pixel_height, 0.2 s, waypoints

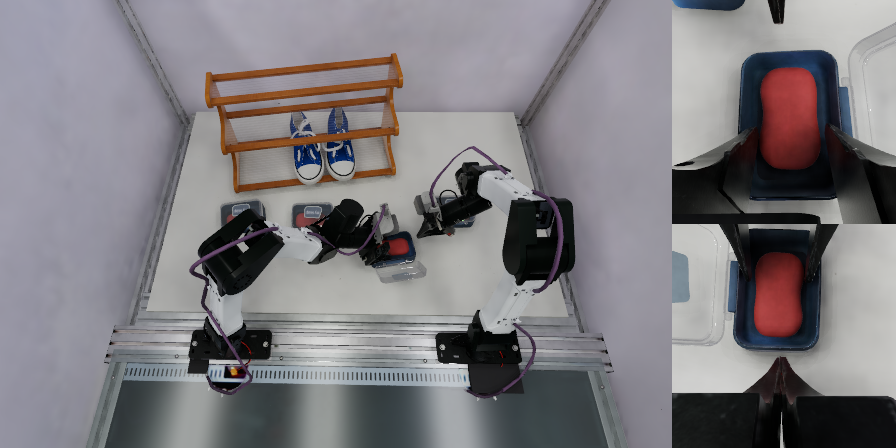R 213 892 439, -79 59 -16, -20 0 98, 0. L 127 920 418, 88 44 15, 17 -1 -99, 57. Camera 960, -1 88 47, 100 1 0

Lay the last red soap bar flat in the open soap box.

R420235068 L386246037499496500508
